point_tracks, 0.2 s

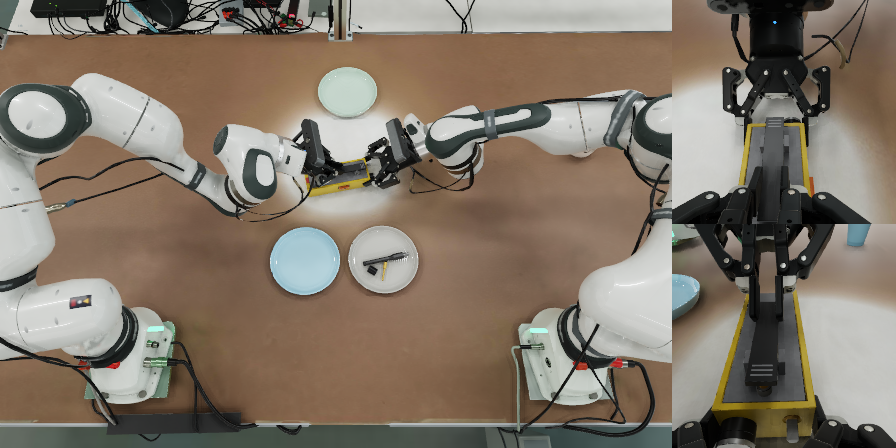R 77 -147 1163, -82 34 45, -19 -92 35, 71. L 7 -153 1108, 74 9 66, 18 93 -33, 19. Camera 1055, -1 -35 -94
0: (399.7, 156.1, 1.109)
1: (366.0, 187.2, 1.147)
2: (359.4, 159.8, 1.179)
10: (304.2, 160.2, 1.028)
11: (340.0, 175.0, 1.101)
12: (337.4, 162.5, 1.114)

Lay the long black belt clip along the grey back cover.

0: (398.8, 158.0, 1.118)
1: (364.0, 182.6, 1.163)
2: (360.3, 167.4, 1.181)
10: (304.2, 159.7, 1.027)
11: (339.5, 171.5, 1.103)
12: (338.2, 165.1, 1.110)
